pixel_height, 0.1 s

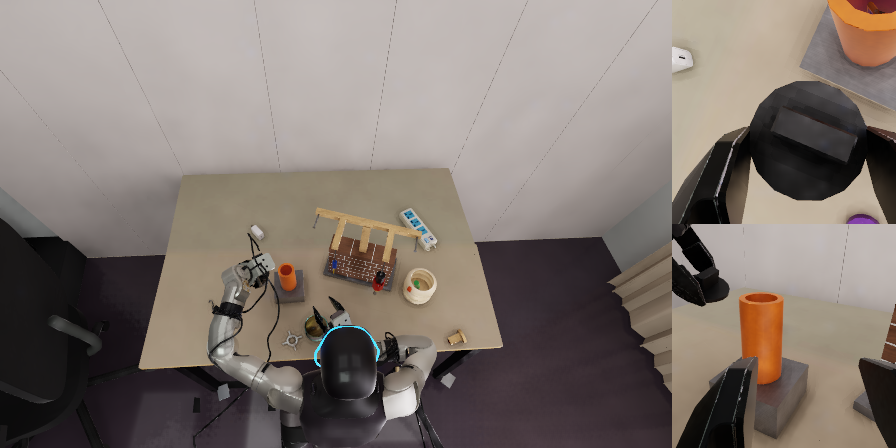R -12 1023 391, -56 0 83, 83 0 56, 53. L -215 1028 496, 23 84 48, 50 32 -80, 56. Camera 1189, 2 83 56, 100 -3 0

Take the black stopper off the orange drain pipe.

R323305166500500500501 L258276148503479492459
